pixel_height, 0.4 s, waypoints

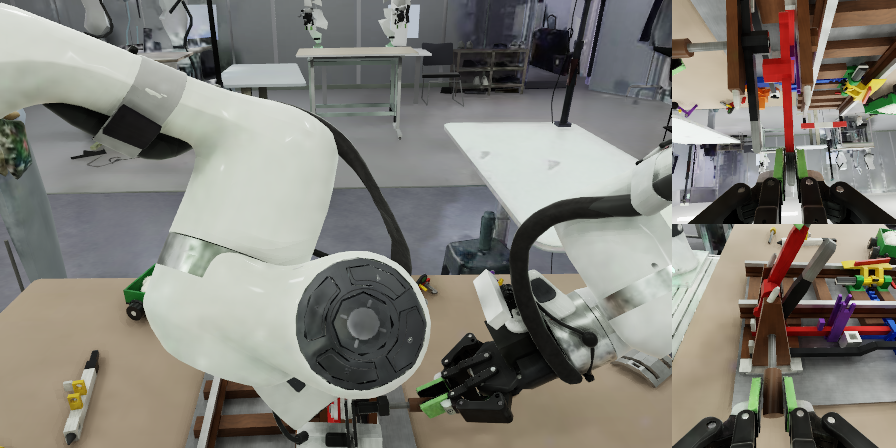R 116 472 471, -86 50 -3, -4 -1 100, 17. L -4 366 486, -4 61 79, -100 -1 -5, 8. Camera 557, 0 43 90, 100 1 0

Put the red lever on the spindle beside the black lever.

R430400085500500500483 L333326189500500500492
